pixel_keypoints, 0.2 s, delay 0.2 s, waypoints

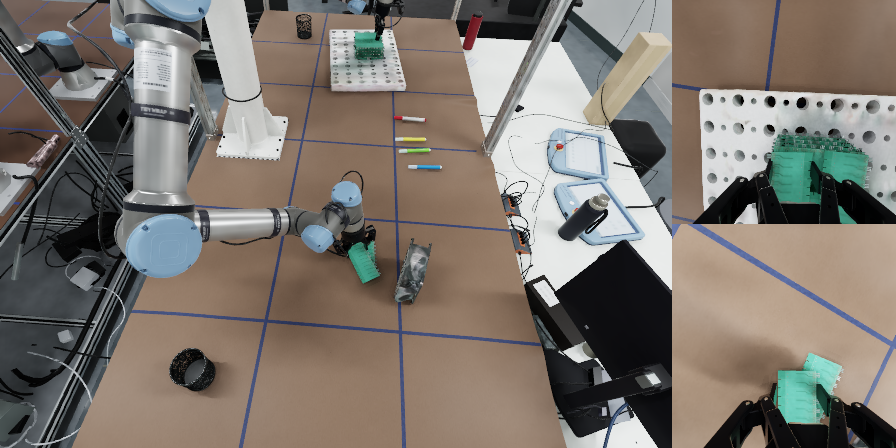R 68 90 1145, 13 55 82, 92 -38 11, 65. L 214 -985 1795, -12 52 84, 4 85 -52, 60. Camera 1004, 1 -58 -82

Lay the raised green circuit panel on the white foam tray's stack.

R517513504508549503533533504 L546185501541224507540217497
